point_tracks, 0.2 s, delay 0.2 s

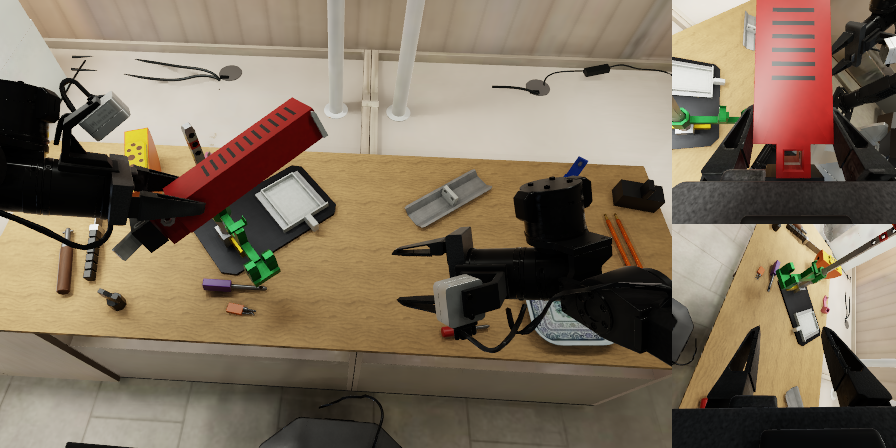R 86 65 560, -85 6 52, -15 -98 -15, 55. L -169 -33 516, 86 6 50, 44 41 -80, 64. Camera 774, 0 -53 -85
0: (506.0, 276.8, 0.497)
1: (409.1, 304.8, 0.565)
2: (401.2, 247.3, 0.554)
10: (68.2, 184.4, 0.456)
11: (196.1, 209.8, 0.483)
12: (183.4, 183.3, 0.550)

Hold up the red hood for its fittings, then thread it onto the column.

0: (491.4, 277.8, 0.487)
1: (395.6, 303.8, 0.559)
2: (384.1, 247.9, 0.538)
10: (108.6, 202.4, 0.488)
11: (222.7, 233.8, 0.513)
12: (213.8, 209.7, 0.574)
